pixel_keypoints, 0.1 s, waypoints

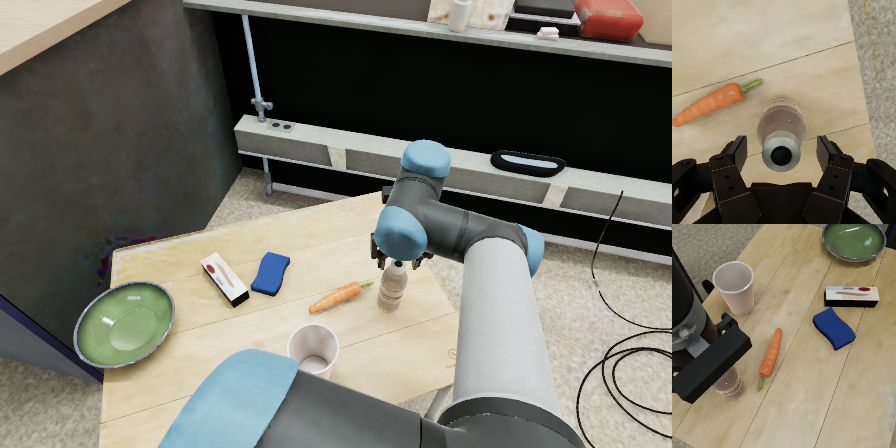R 135 85 800, -3 66 75, 100 0 4, 62. Camera 825, 3 -66 -75

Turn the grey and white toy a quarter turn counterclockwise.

R571508504551561505571561503
